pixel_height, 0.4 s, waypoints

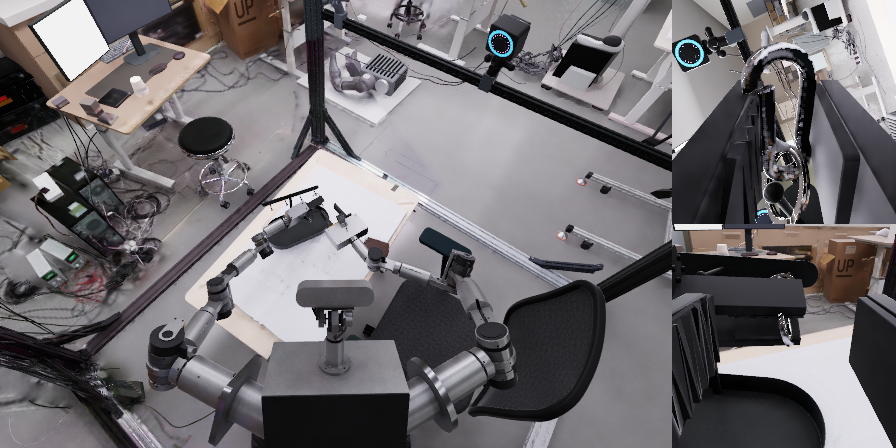R -7 1161 796, -55 7 83, 84 -1 55, 53. L -52 1182 861, 79 2 61, -24 93 28, 18. Camera 1348, 1 84 53, 100 -1 0

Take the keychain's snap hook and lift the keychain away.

R329211182503497502488 L319200176466504473496
